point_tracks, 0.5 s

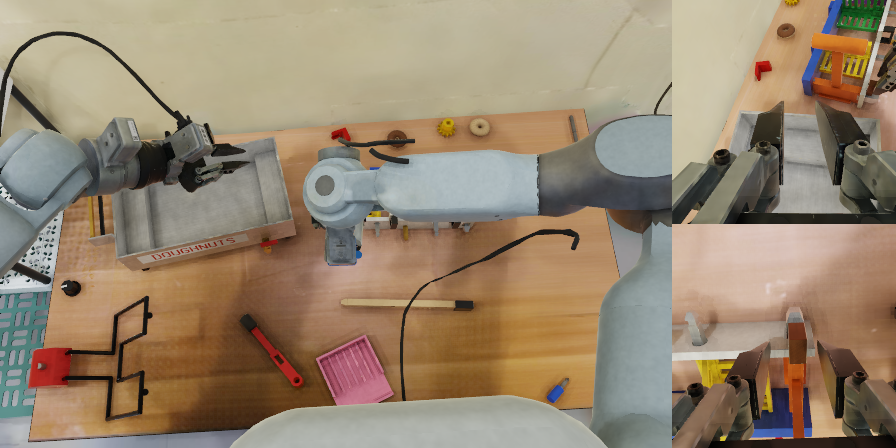R 4 0 972, -1 14 99, -100 2 -1, 33. L -154 -108 833, 69 -15 71, 39 90 -19, 20. Camera 965, 0 -38 -92
0: (339.1, 214.5, 0.853)
1: (352.1, 224.0, 0.972)
2: (324.2, 224.4, 0.971)
10: (174.9, 162.1, 0.748)
11: (246.2, 168.5, 0.830)
12: (237.5, 146.8, 0.837)

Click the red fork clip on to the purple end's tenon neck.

0: (373.0, 195.5, 0.801)
1: (380.3, 211.1, 0.920)
2: (350.6, 207.2, 0.919)
10: (174.9, 162.0, 0.748)
11: (246.3, 168.9, 0.830)
12: (237.3, 146.5, 0.837)
